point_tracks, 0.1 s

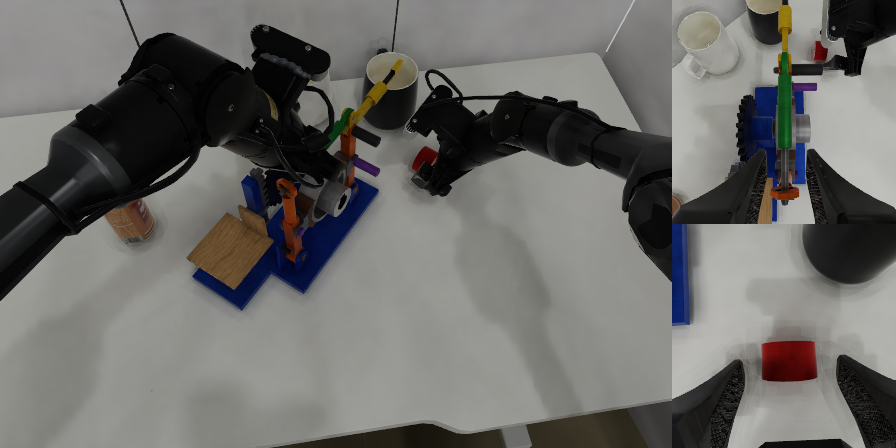R 149 -94 816, -31 10 94, 59 -76 27, 71. L -39 -77 577, 26 7 96, 83 48 -27, 29. Camera 687, 0 -50 -86
0: (477.7, 143.0, 0.703)
1: (417.2, 184.3, 0.804)
2: (449.1, 140.7, 0.829)
10: (253.8, 124.0, 0.461)
11: (318.4, 162.6, 0.570)
12: (281.1, 142.3, 0.583)

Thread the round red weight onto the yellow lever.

0: (473.5, 144.1, 0.710)
1: (413.4, 184.1, 0.811)
2: (445.8, 140.7, 0.836)
10: (253.9, 123.9, 0.461)
11: (318.4, 162.7, 0.570)
12: (281.1, 142.4, 0.583)
